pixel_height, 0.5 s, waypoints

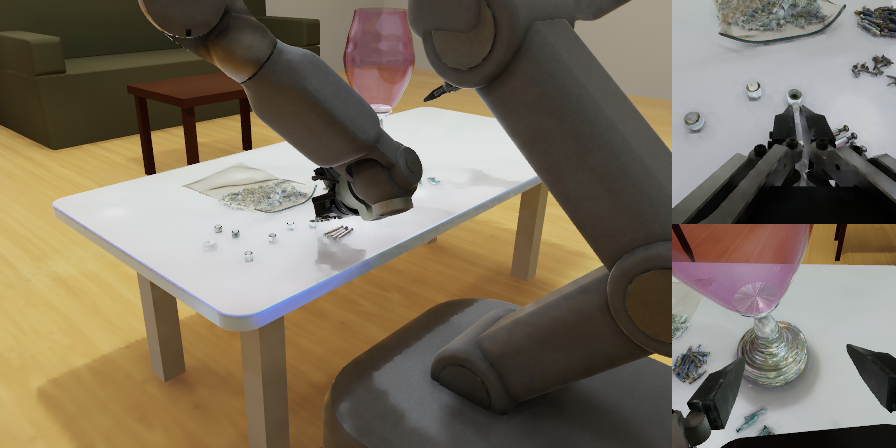R 230 263 1374, -71 57 42, 50 -2 87, 88. L -33 423 1004, -36 55 75, 90 0 43, 8. Camera 452, 0 40 92, 100 0 0

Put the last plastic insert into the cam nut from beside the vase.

L315216028500500500492
